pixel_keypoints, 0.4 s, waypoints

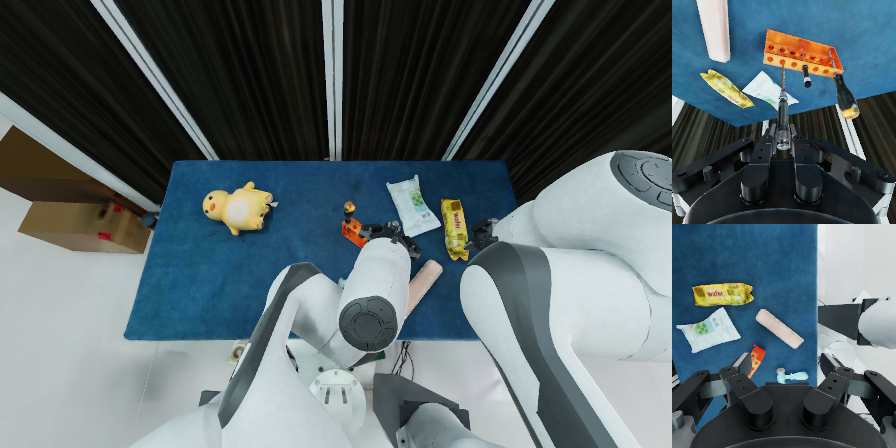R 257 89 523, 0 38 92, -8 92 -38, 85. L 127 15 621, 27 -32 91, -91 -38 14, 14. Camera 829, 0 -40 -92

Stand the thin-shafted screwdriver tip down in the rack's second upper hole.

L546551567549516553557520557
